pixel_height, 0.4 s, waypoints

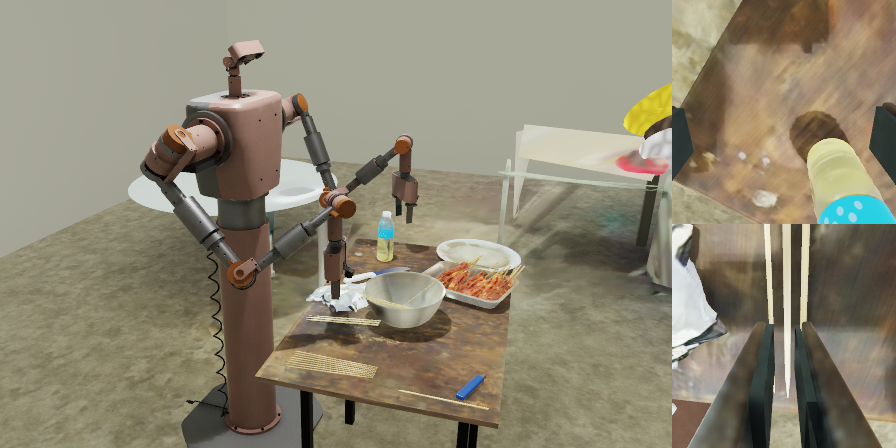R -1 805 1601, 1 100 -1, -16 0 -99, 8. L 256 751 2144, 2 100 3, 36 3 -93, 78. Camera 890, 0 34 94, 100 0 0

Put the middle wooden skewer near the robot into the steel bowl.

R335316013501500501499 L404216139500500500500
